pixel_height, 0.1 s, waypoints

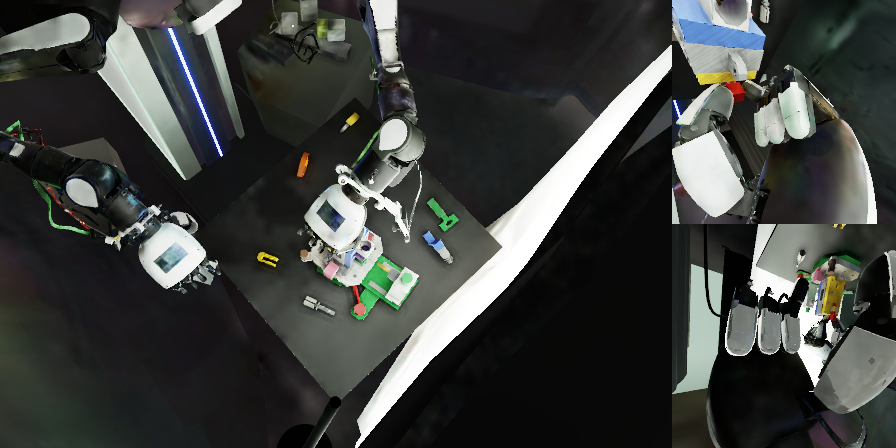R -248 1067 257, 55 72 43, -54 -8 84, 55, tips 35 114 71, 39 35 78, 22 74 5, 36 74 -9, 47 74 -25. L 2 1066 303, -38 86 35, -56 9 -82, 13, tips 43 -90 73, 42 -49 75, 28 -73 16, 41 -70 3, 56 -67 -11. Camera 1244, 0 96 27, 100 0 0

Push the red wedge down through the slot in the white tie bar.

R201247177500500500505t500498500i500501500 L338223166501500500487t500500500i500500500
